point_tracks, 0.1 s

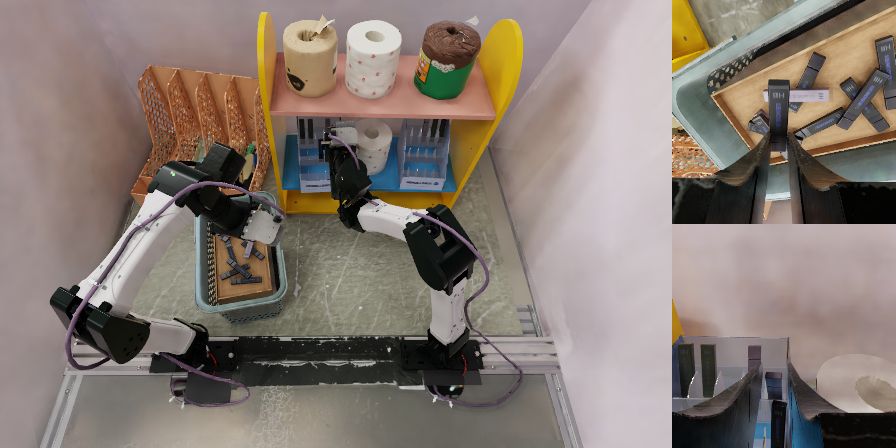R 3 -242 923, -7 -97 25, 100 -7 3, 20. L -208 14 818, 34 38 86, -31 91 -27, 12. Camera 951, 3 -51 -86
0: (340.8, 172.7, 0.893)
1: (329.4, 129.1, 0.922)
2: (344.9, 128.2, 0.923)
10: (209.5, 208.2, 0.715)
11: (240.8, 236.9, 0.814)
12: (246.3, 223.7, 0.822)

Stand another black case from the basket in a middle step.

0: (341.1, 173.4, 0.881)
1: (327.7, 129.1, 0.909)
2: (346.6, 127.9, 0.911)
10: (207.3, 213.5, 0.714)
11: (249.9, 233.7, 0.808)
12: (251.5, 225.0, 0.813)
